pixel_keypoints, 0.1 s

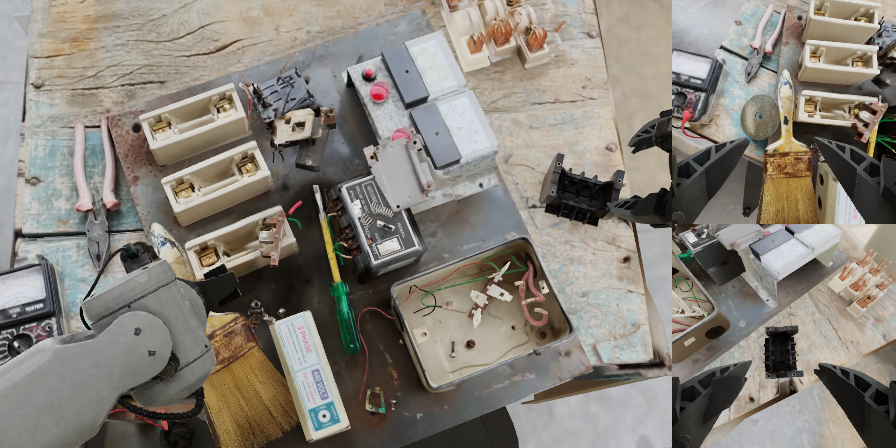R 361 -58 912, -45 7 89, 36 -90 25, 79. L -180 94 854, -12 1 99, 88 -47 11, 79. Camera 946, 0 -29 -96

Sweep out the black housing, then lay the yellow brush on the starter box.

R870409502784487502803381503 L336632501384588501307650499
